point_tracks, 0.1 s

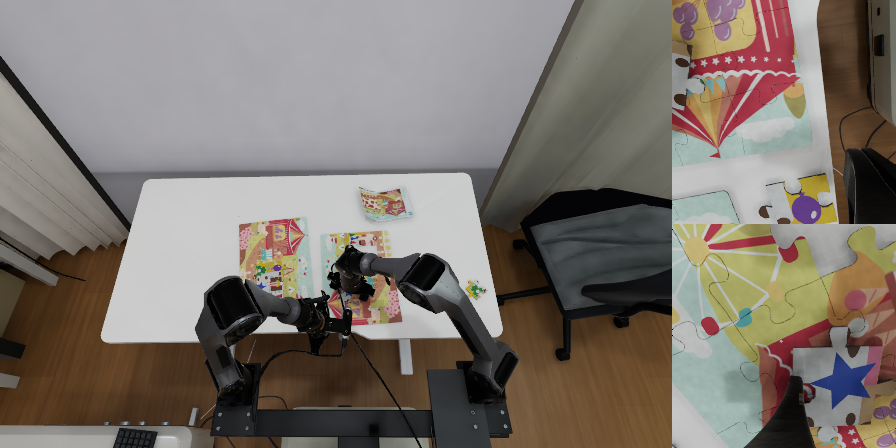R 47 212 1174, 5 53 85, 91 33 -26, 67. L -34 303 1086, 16 41 90, -12 91 -40, 0. Camera 1144, -2 -50 -87
0: (350.7, 277.2, 1.072)
1: (338.5, 288.0, 1.185)
2: (364.6, 298.5, 1.163)
10: (315.4, 323.4, 0.978)
11: (323.7, 334.6, 1.082)
12: (324.6, 327.4, 1.090)

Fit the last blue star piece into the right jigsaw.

0: (348.8, 276.6, 1.067)
1: (335.5, 286.8, 1.180)
2: (362.0, 297.3, 1.161)
10: (314.6, 324.3, 0.978)
11: (323.0, 335.4, 1.082)
12: (324.0, 328.1, 1.090)
